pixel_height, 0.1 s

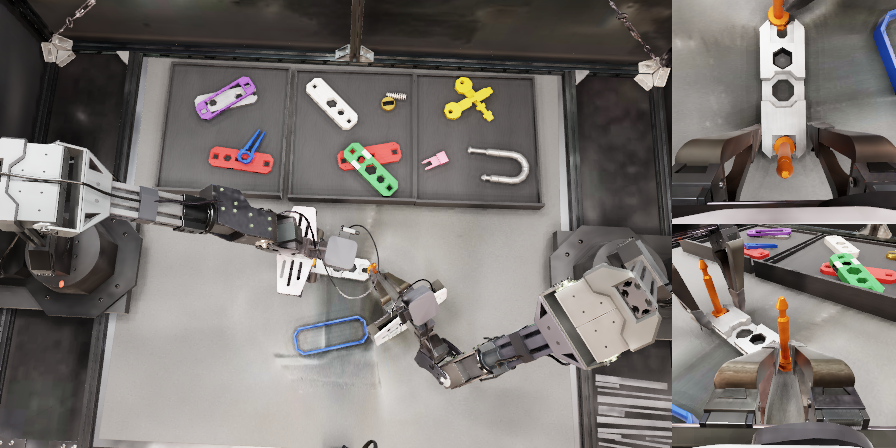R 74 1031 157, -55 31 78, 82 4 56, 6. L -33 1044 180, 33 94 -6, -17 0 -98, 38. Camera 1061, 0 97 23, 100 0 0

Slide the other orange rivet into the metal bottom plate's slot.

R371273030500499501494 L317262017500500500462
